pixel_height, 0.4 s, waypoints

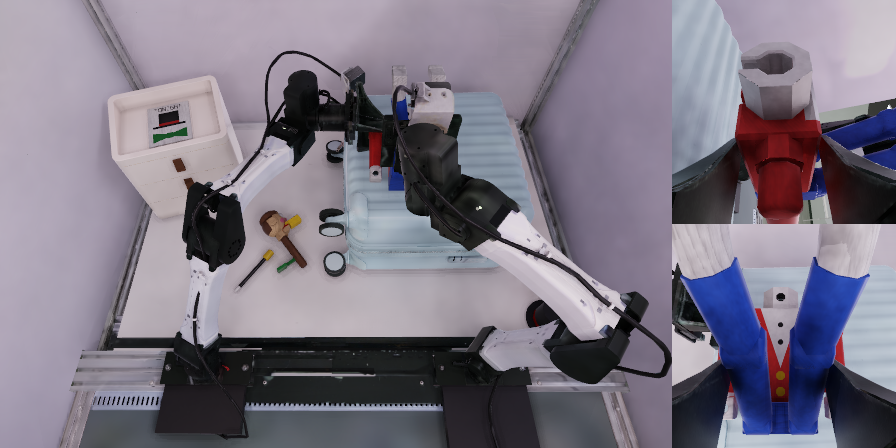R 115 542 507, 4 15 99, 100 -1 -4, 67. L 83 627 598, 100 0 -6, -2 -97 -23, 56. Camera 971, -3 85 52, 100 4 0

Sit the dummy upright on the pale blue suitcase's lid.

R412139440515496500460 L385130340481495500459
